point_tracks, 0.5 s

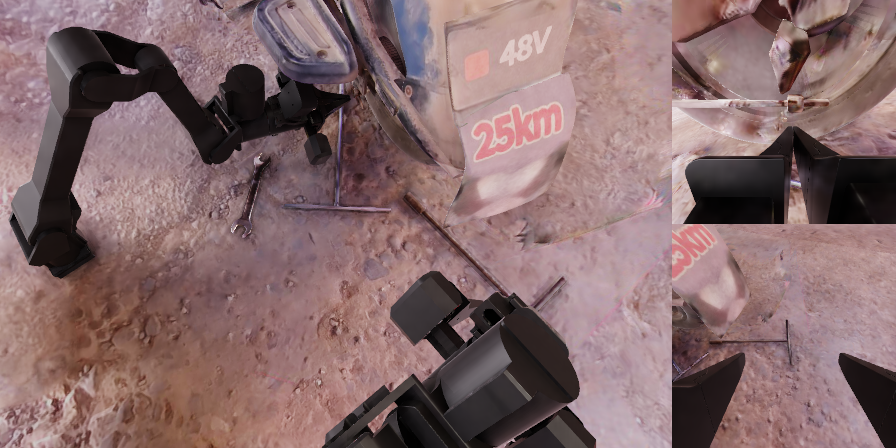R 167 116 477, 59 -16 79, 63 71 -32, 86. L 13 -216 863, 91 -29 28, 33 94 -7, 0. Camera 912, 0 -40 -92
0: (460.4, 400.2, 0.382)
1: (469.9, 302.7, 0.494)
2: (551.1, 389.8, 0.460)
10: (278.0, 115.9, 0.829)
11: (345.2, 105.3, 0.862)
12: (341.4, 94.7, 0.864)

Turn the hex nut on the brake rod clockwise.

0: (460.3, 400.0, 0.382)
1: (469.8, 302.5, 0.494)
2: (551.0, 389.6, 0.460)
10: (288.4, 111.1, 0.820)
11: (356.0, 100.5, 0.853)
12: (352.2, 89.8, 0.854)
